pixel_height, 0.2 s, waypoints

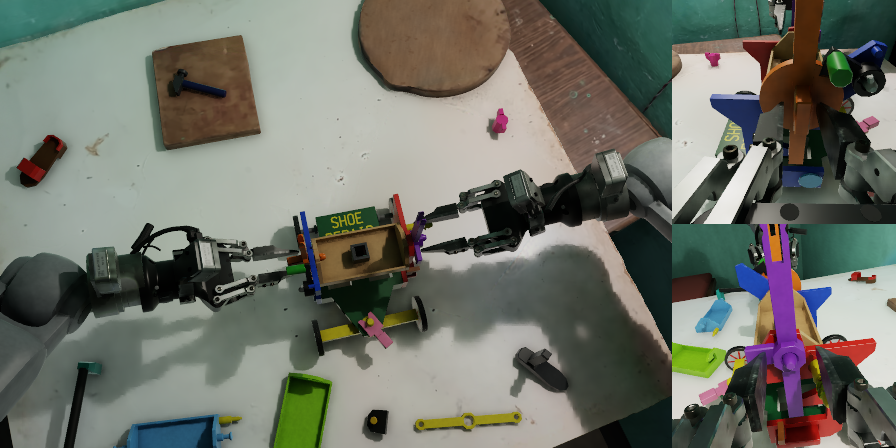R 119 771 258, -95 25 -17, -18 0 98, 38. L -57 775 222, 95 24 21, 22 1 -98, 24. Camera 922, 0 94 33, 100 0 0

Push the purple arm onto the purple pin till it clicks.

R437232156500500500501 L281264150500500500501
